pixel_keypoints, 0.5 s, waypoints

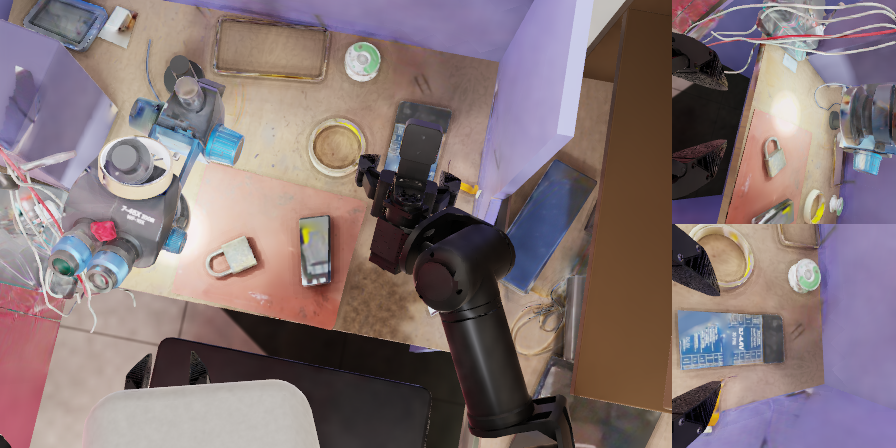R 113 -91 1220, 15 -41 90, 97 25 -5, 92. L -239 194 1172, -4 -72 70, 100 -6 0, 57. Camera 1254, 0 -17 -99

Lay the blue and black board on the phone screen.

R570448510539390509612418509 L312821498349708499294712498
